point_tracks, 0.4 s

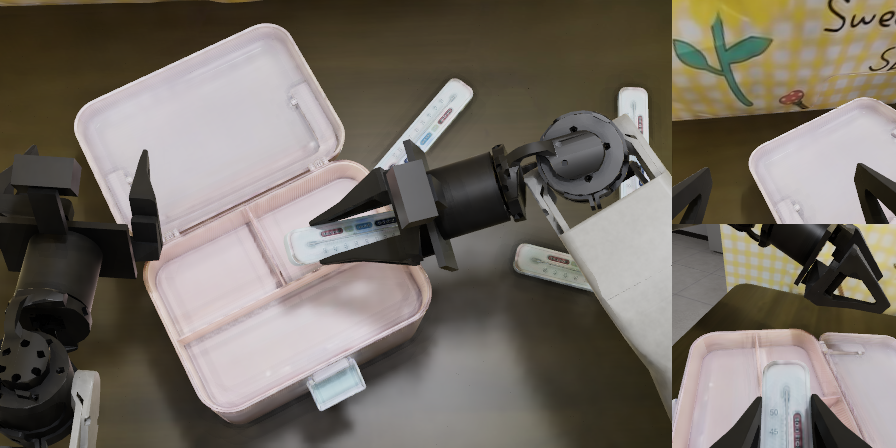R -5 12 884, -93 30 21, -27 -95 16, 29. L -204 -50 898, 6 -80 60, 100 7 -1, 90. Camera 1048, 0 -28 -96
0: (471.7, 194.5, 0.859)
1: (338.0, 268.3, 0.880)
2: (321.9, 210.6, 0.888)
10: (57.4, 283.9, 0.826)
11: (154.6, 167.3, 0.898)
12: (22.0, 158.6, 0.899)

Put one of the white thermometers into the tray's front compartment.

0: (416.8, 216.4, 0.826)
1: (287.3, 288.5, 0.862)
2: (277.8, 265.1, 0.865)
10: (57.4, 283.9, 0.826)
11: (154.5, 167.3, 0.898)
12: (22.1, 158.6, 0.899)
